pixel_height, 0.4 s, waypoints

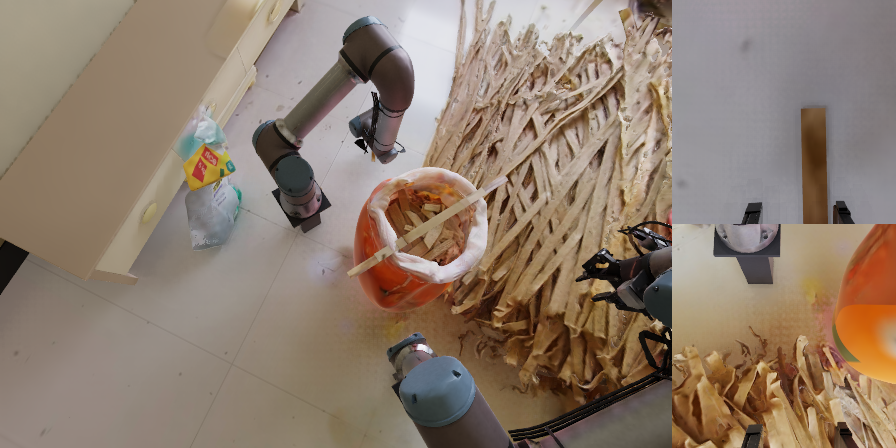R 568 775 61, -10 99 -9, -54 2 84, 46. L 193 1452 773, 0 100 0, -100 0 7, 46. Camera 1490, 0 97 26, 100 0 0

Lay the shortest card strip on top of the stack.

R590287715500500500501 L374146019500497500501
